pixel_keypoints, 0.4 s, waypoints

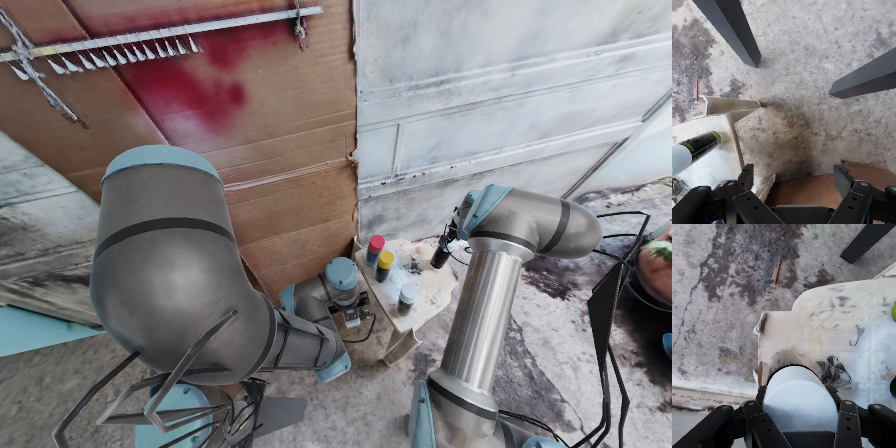R 515 97 1165, -1 63 78, -90 33 -28, 65. L 36 290 845, 7 57 82, -97 23 -8, 88. Camera 1213, -7 -57 -82

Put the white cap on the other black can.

R586529452583550450575555459 L509611500
